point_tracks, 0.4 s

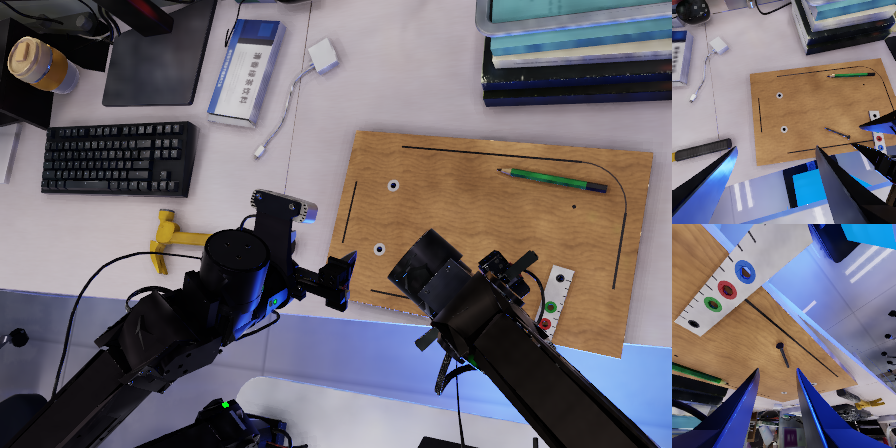R 174 85 761, 24 -1 97, -75 63 19, 41. L -20 30 751, 54 -37 76, 84 26 -48, 88. Camera 830, -42 -23 -88
0: (473.3, 305.5, 0.645)
1: (495.4, 276.8, 0.755)
2: (456.5, 306.9, 0.767)
10: (256.8, 292.6, 0.660)
11: (357.0, 261.2, 0.725)
12: (284.2, 236.6, 0.777)

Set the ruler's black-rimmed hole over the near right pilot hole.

0: (469.8, 305.5, 0.645)
1: (488.6, 273.4, 0.756)
2: (450.3, 305.3, 0.767)
10: (256.8, 292.7, 0.661)
11: (356.9, 261.2, 0.726)
12: (284.3, 236.6, 0.777)
